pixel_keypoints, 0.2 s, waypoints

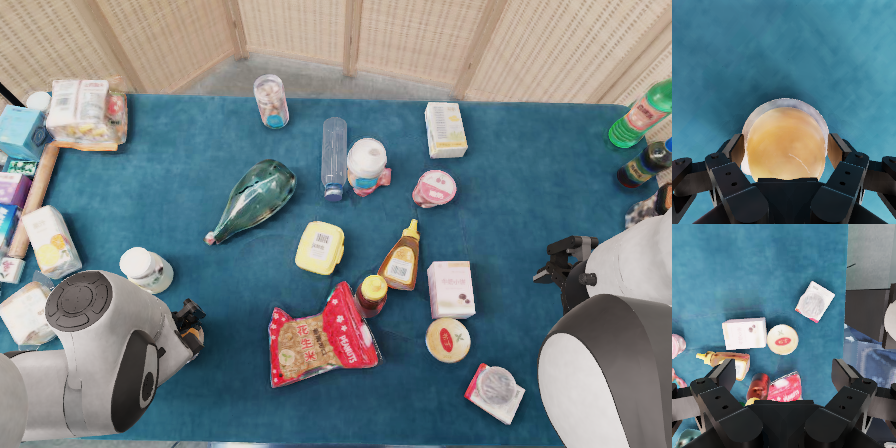R 248 110 518, -3 37 93, -6 93 -37, 85. L -281 205 775, -2 38 93, -72 63 -27, 73. Camera 829, 2 -37 -93

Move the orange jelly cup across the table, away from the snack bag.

L315658499328690506352659492
